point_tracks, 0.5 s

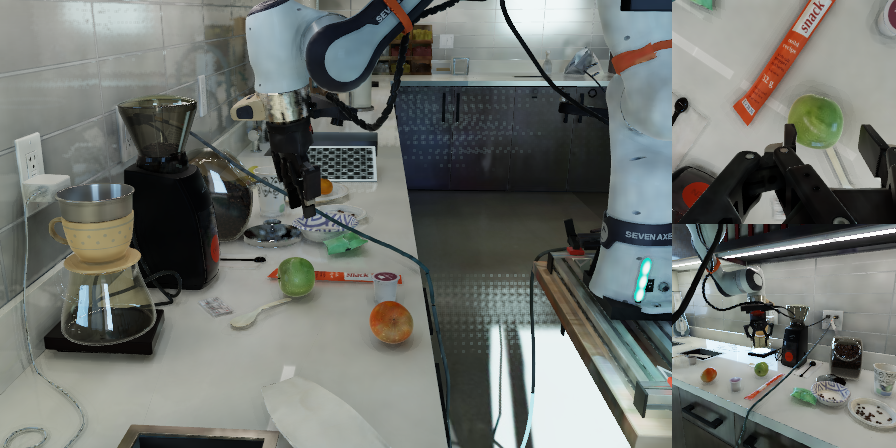R -60 -29 1191, 12 89 45, 49 34 -80, 52. Camera 490, 0 -96 -30
0: (291.9, 142.9, 1.137)
1: (293.1, 200.9, 1.219)
2: (311.3, 214.0, 1.162)

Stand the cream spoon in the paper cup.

0: (225.4, 199.1, 1.030)
1: (231.5, 255.3, 1.119)
2: (266.5, 264.7, 1.076)
